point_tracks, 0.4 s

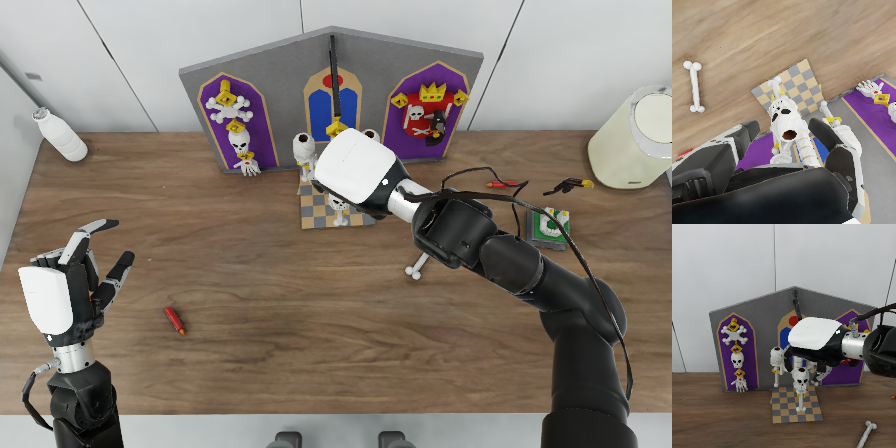R 5 -42 700, -2 11 99, -90 -43 3, 48, tips -11 120 180, -8 189 174, -12 129 110, -34 125 105, -51 127 109. L -318 26 664, 58 -56 60, -10 -77 -63, 49, tips 56 120 171, 51 191 164, 41 131 105, 62 128 97, 78 128 96. Camera 849, 0 -41 -91
0: (342.1, 180.7, 0.581)
1: (359.0, 206.1, 0.699)
2: (319.3, 187.3, 0.701)
3: (-0.011, 0.120, 0.180)
4: (-0.008, 0.189, 0.174)
5: (-0.012, 0.129, 0.110)
6: (-0.034, 0.125, 0.105)
7: (-0.051, 0.127, 0.109)
10: (41.1, 294.5, 0.593)
11: (110.4, 223.4, 0.642)
12: (129.1, 258.6, 0.686)
13: (0.056, 0.120, 0.171)
14: (0.051, 0.191, 0.164)
15: (0.041, 0.131, 0.105)
16: (0.062, 0.128, 0.097)
17: (0.078, 0.128, 0.096)

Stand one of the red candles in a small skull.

0: (390.0, 179.4, 0.562)
1: (394.0, 211.5, 0.681)
2: (355.8, 178.8, 0.682)
10: (41.2, 294.5, 0.593)
11: (109.6, 221.6, 0.640)
12: (130.0, 260.1, 0.688)
13: (0.056, 0.121, 0.171)
